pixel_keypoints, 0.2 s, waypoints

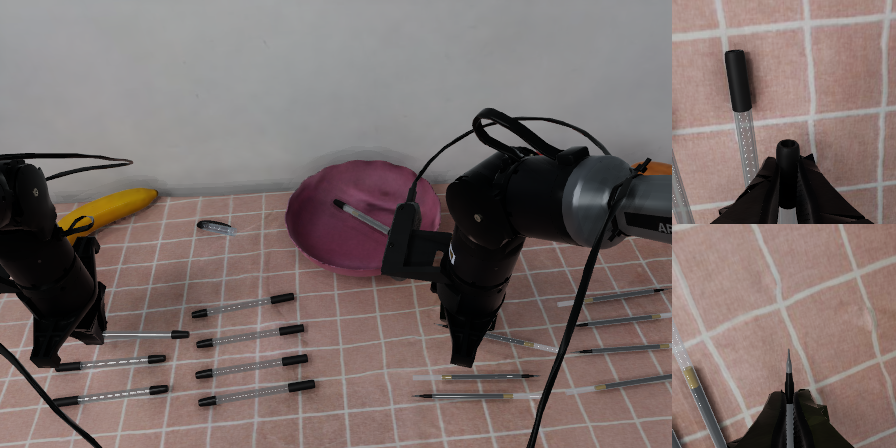R 134 108 604, 5 59 81, 26 -79 56, 4. L -271 119 628, 3 64 77, 2 -77 64, 8. Camera 557, -7 -70 -71

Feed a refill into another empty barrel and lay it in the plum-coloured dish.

R648544442614624476620599467 L224552452275612473267637486
